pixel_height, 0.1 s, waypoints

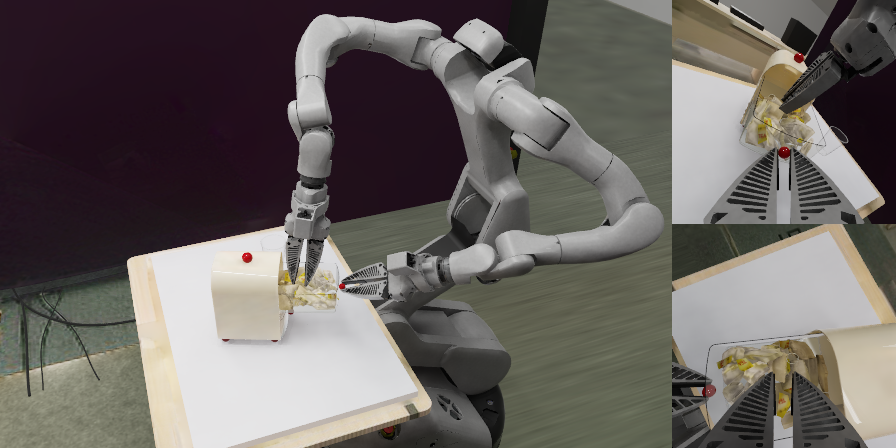R -83 962 1177, -13 98 -18, -99 -11 12, 22. L 28 983 1174, -86 42 28, 4 -49 87, 14. Camera 1123, 0 56 83, 100 0 0

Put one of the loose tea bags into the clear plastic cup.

R300284151499500500501 L348286140499500500493
